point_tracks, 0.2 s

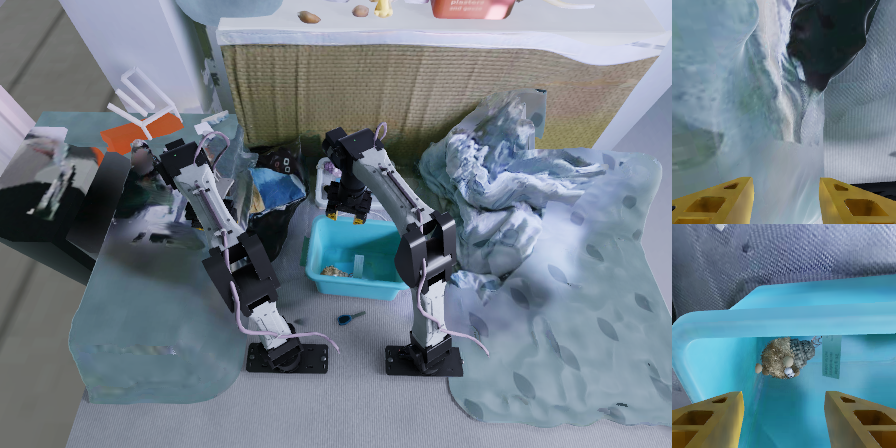R 23 -16 937, -11 56 82, 98 22 -2, 40. L -275 9 895, 0 50 87, 99 10 -6, 32. Camera 994, 0 -51 -86
0: (352.2, 186.2, 0.838)
1: (333.5, 214.9, 0.937)
2: (357.3, 220.1, 0.936)
10: (204.3, 199.5, 0.791)
11: (230.4, 228.8, 0.893)
12: (208.9, 226.5, 0.896)

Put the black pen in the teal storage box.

0: (358.0, 179.6, 0.859)
1: (340.5, 209.7, 0.957)
2: (363.7, 209.2, 0.963)
10: (204.2, 199.5, 0.791)
11: (230.5, 228.8, 0.893)
12: (208.8, 226.5, 0.896)
